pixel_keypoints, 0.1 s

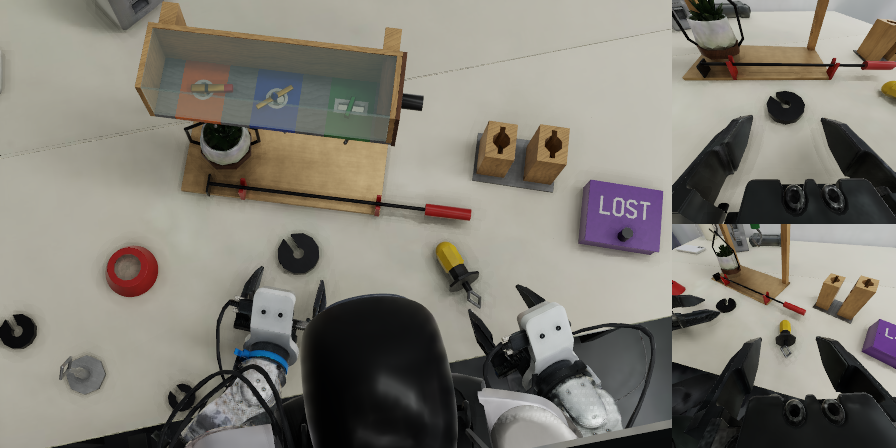R 190 97 988, -41 -63 66, 89 -43 13, 59. L -56 72 1073, 19 -73 66, 98 20 -6, 73. Camera 1085, 0 -27 -96

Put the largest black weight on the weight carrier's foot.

R719738500630647500691600500 L433700501493596500419572501
